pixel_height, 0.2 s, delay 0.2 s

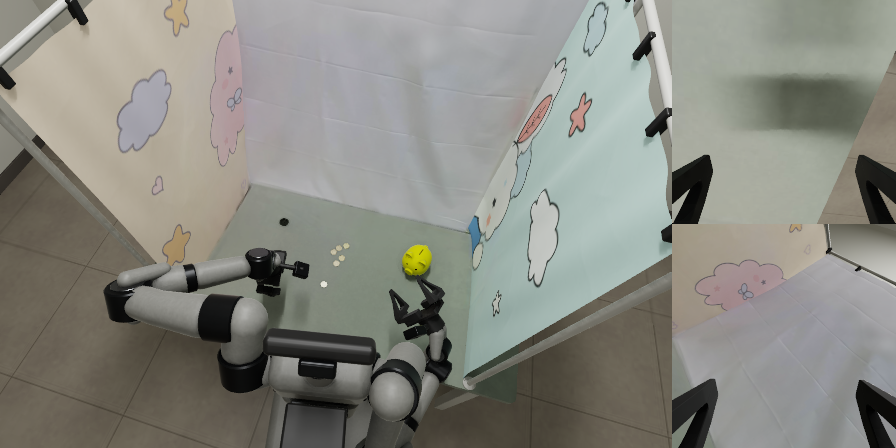R 192 960 377, -59 -37 72, 64 -75 14, 89. L -178 1107 454, -1 100 -4, -8 -4 -100, 89. Camera 1242, 1 86 51, 100 -1 0

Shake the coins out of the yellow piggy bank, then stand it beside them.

R406287282500500500500 L280278137501502496454
